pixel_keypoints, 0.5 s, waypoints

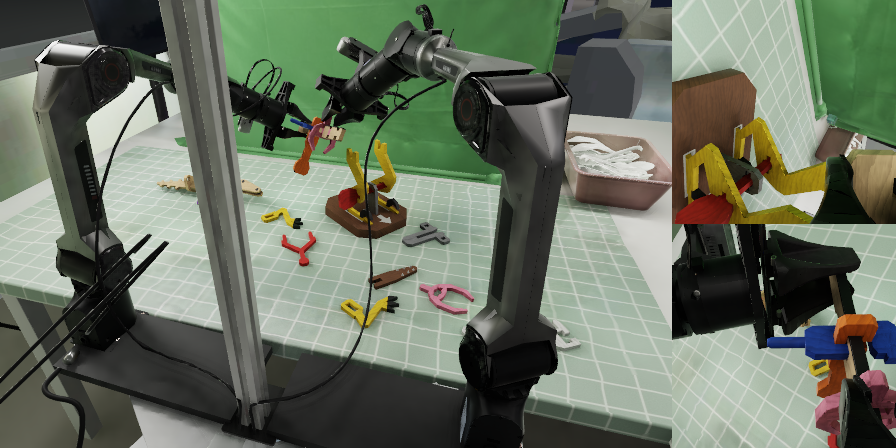R -7 -207 824, -54 25 80, 84 26 48, 21. L -72 -212 948, 71 19 68, 35 -93 -11, 24. Camera 531, 0 -84 -54

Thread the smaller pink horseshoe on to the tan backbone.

R545277464497323470513333468 L423327500469351501466363499
